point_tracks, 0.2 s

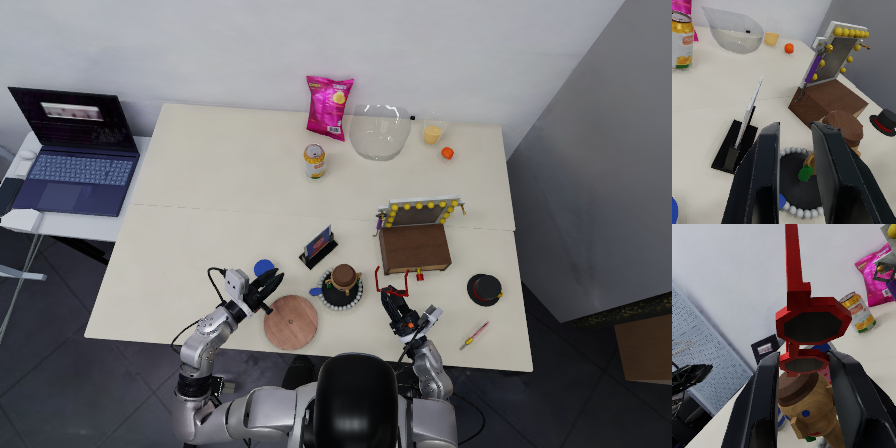R 119 156 811, -49 -86 11, 61 -25 75, 26. L -133 113 807, 68 -60 42, 71 41 -57, 17. Camera 1001, 1 -40 -92
0: (415.4, 339.9, 0.798)
1: (383.0, 296.6, 0.794)
2: (393.1, 288.5, 0.829)
10: (234.6, 311.3, 0.757)
11: (282.3, 278.2, 0.797)
12: (272.1, 270.1, 0.818)

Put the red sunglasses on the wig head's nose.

0: (415.6, 346.6, 0.794)
1: (385.4, 300.7, 0.802)
2: (388.9, 297.6, 0.818)
10: (222.0, 311.0, 0.755)
11: (269.8, 278.2, 0.806)
12: (258.4, 269.6, 0.824)
